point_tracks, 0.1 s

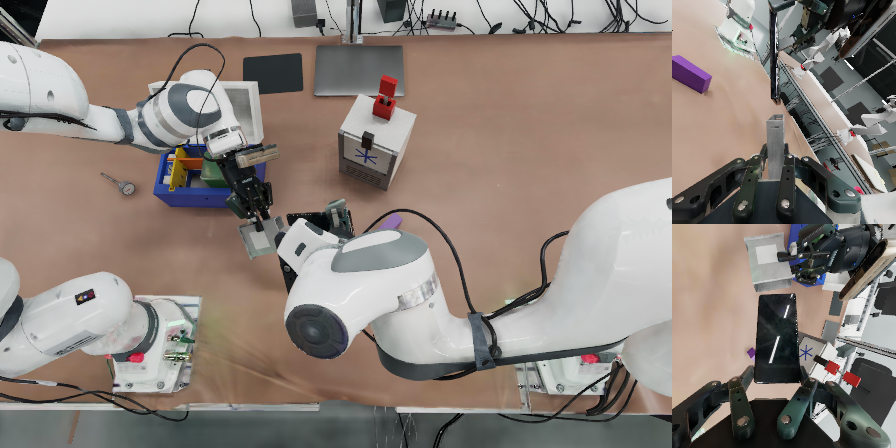R 21 7 675, 13 -30 94, -19 -94 -28, 72. L -174 1 790, 37 91 20, -47 37 -80, 25. Camera 933, -2 -31 -95
0: (339.3, 249.9, 0.562)
1: (350.3, 248.6, 0.688)
2: (342.1, 205.9, 0.663)
10: (240.7, 177.1, 0.766)
11: (256.1, 227.9, 0.772)
12: (268.4, 221.0, 0.808)

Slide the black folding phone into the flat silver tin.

0: (332.7, 250.4, 0.568)
1: (343.0, 240.0, 0.689)
2: (338.3, 216.5, 0.675)
10: (240.9, 177.0, 0.766)
11: (259.8, 225.9, 0.782)
12: (265.3, 222.8, 0.798)
